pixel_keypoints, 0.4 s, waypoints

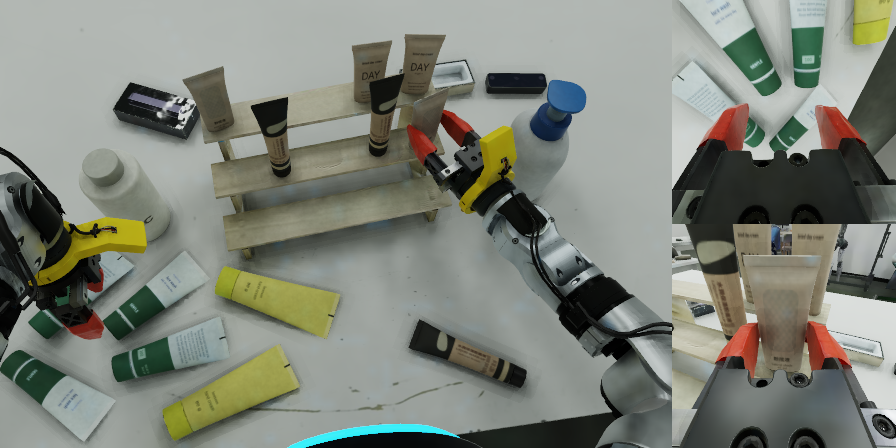R 108 -117 612, -55 -75 37, 83 -50 23, 36. L -261 91 561, 7 62 78, 30 73 -61, 56. Camera 639, 0 -41 -91

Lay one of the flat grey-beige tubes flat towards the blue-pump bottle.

R659460494577361493610334491 L204526501263665503262585498
